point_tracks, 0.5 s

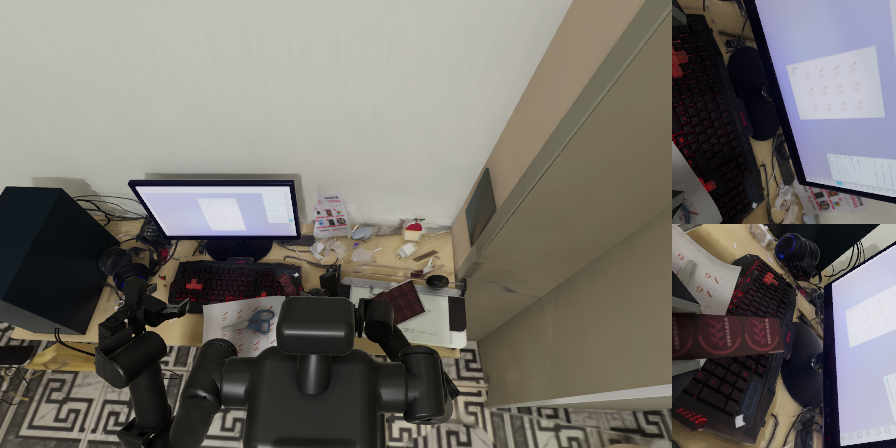R -122 244 1167, -74 -14 65, 67 -27 70, 36. L -471 199 1051, 32 -34 89, 92 35 -19, 107. Camera 1281, 0 -52 -85
0: (325.0, 309.9, 1.089)
1: (292.0, 302.4, 1.148)
2: (304.7, 295.3, 1.187)
10: (143.2, 314.9, 0.945)
11: (193.7, 300.4, 1.039)
12: (157.9, 283.6, 1.063)

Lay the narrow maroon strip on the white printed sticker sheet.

0: (281.2, 315.9, 1.047)
1: (245.9, 323.1, 1.083)
2: (252.5, 311.3, 1.117)
